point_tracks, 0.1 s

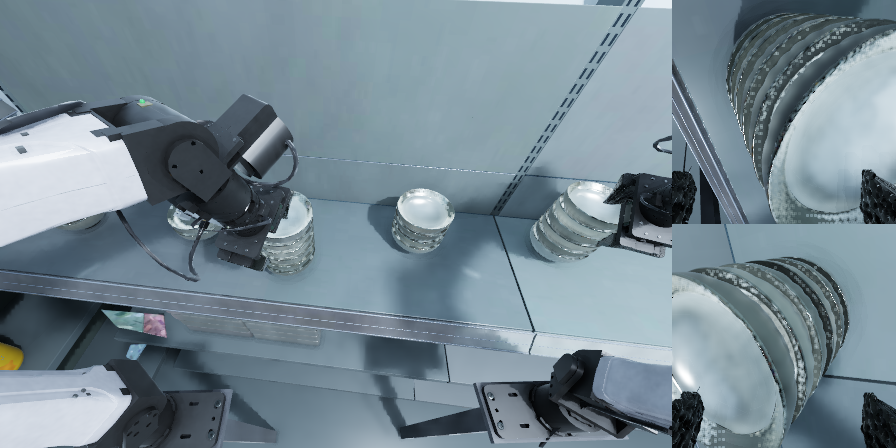R 492 -3 478, 15 21 97, -31 94 -16, 80. L -107 22 448, 13 36 93, 29 -90 31, 80. Camera 527, 2 -64 -77
0: (685.6, 202.5, 0.362)
1: (614.9, 196.5, 0.486)
2: (606.8, 248.6, 0.470)
10: (238.8, 207.8, 0.337)
11: (282.7, 210.9, 0.464)
12: (260.9, 265.6, 0.433)

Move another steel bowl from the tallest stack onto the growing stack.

0: (684.6, 203.0, 0.363)
1: (613.3, 196.1, 0.488)
2: (605.5, 248.6, 0.472)
10: (234.4, 207.2, 0.334)
11: (277.7, 209.4, 0.461)
12: (255.2, 264.3, 0.432)
